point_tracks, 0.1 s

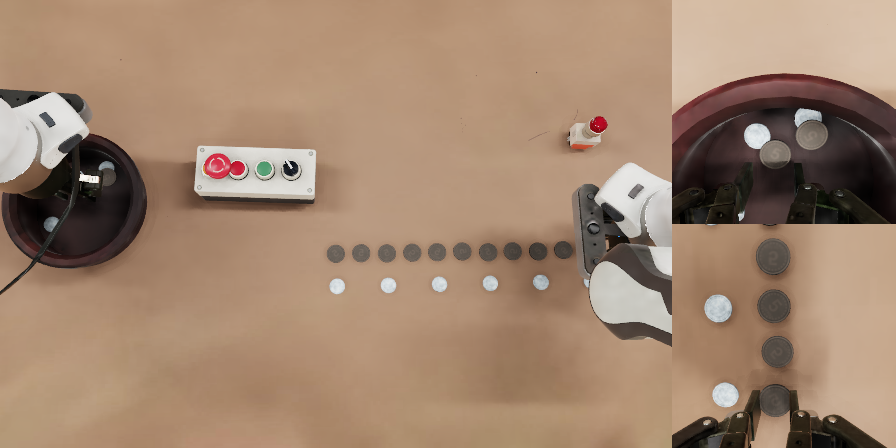R 403 39 886, -2 18 98, -2 -98 18, 28. L -392 -47 865, -3 19 98, 100 5 2, 38. Camera 892, 2 -18 -98
0: (637.0, 237.2, 0.768)
1: (597.1, 264.7, 0.881)
2: (594.1, 234.2, 0.890)
10: (39.2, 170.8, 0.747)
11: (96.6, 193.8, 0.866)
12: (58.1, 191.9, 0.865)

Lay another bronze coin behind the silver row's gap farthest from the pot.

0: (635.4, 235.9, 0.772)
1: (595.0, 254.7, 0.888)
2: (593.7, 241.8, 0.892)
10: (43.7, 171.0, 0.758)
11: (100.3, 192.9, 0.876)
12: (62.2, 191.2, 0.875)
